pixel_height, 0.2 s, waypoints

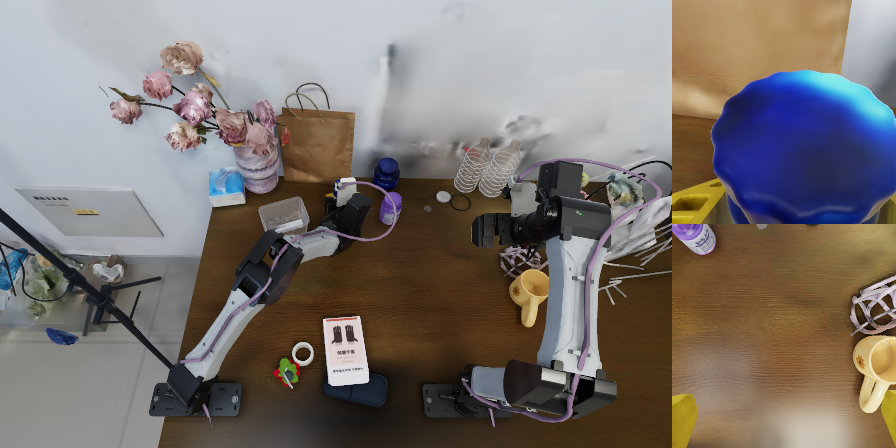R 366 671 416, -1 90 44, 100 1 1, 94. L 43 928 703, -9 35 93, 100 -1 9, 57. Camera 977, 2 84 54, 100 -3 0

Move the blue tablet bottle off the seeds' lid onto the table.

L341197047501497500459
